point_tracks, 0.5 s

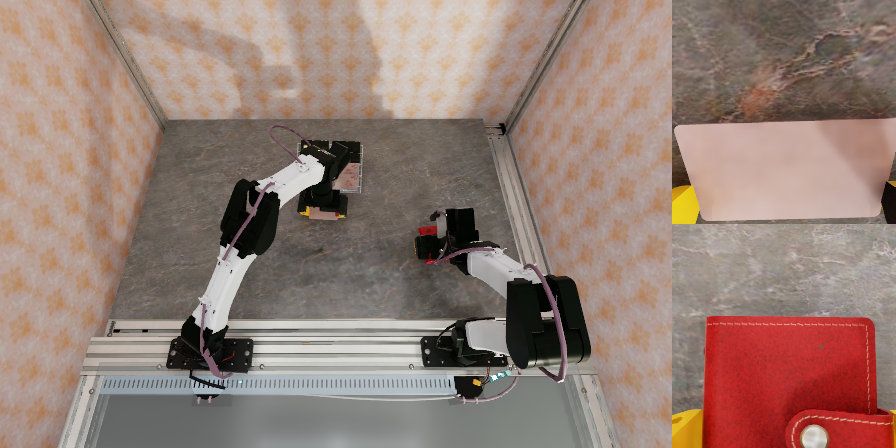R 279 52 1007, -5 -6 100, 99 -12 4, 81. L -37 -33 1084, 1 48 88, 100 7 -4, 84. Camera 943, 0 -49 -87
0: (453.6, 248.5, 0.888)
1: (419.3, 245.2, 1.005)
2: (455.4, 240.6, 1.010)
10: (321.8, 190.1, 0.978)
11: (341.0, 214.0, 1.081)
12: (305.9, 211.6, 1.086)

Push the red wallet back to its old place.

0: (425.7, 251.3, 0.880)
1: (395.6, 249.0, 0.998)
2: (430.8, 245.2, 1.002)
10: (322.8, 192.5, 0.936)
11: (345.0, 210.6, 1.044)
12: (311.8, 202.4, 1.060)
